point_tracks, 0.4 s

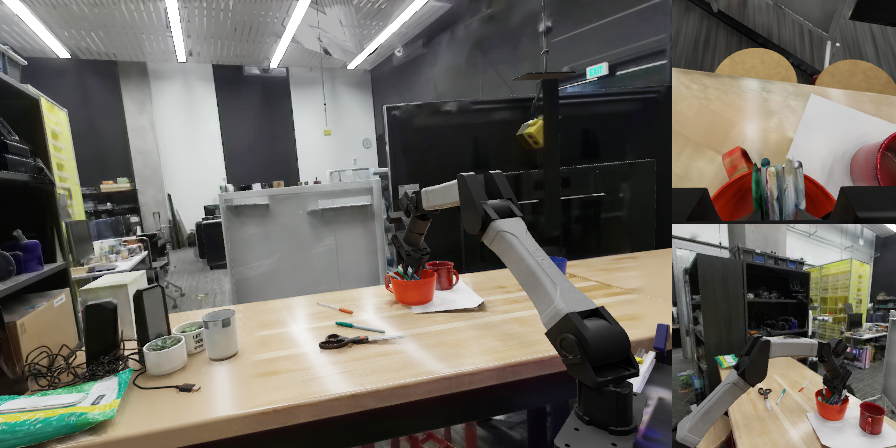R 228 144 1037, -13 74 66, 95 -11 31, 31. Camera 359, -8 -99 -11
0: (422.0, 243.8, 0.957)
1: (402.8, 272.2, 1.029)
2: (417.5, 269.7, 1.045)

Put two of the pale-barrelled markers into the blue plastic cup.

0: (422.4, 243.8, 0.956)
1: (404.8, 272.0, 1.029)
2: (416.2, 270.1, 1.042)
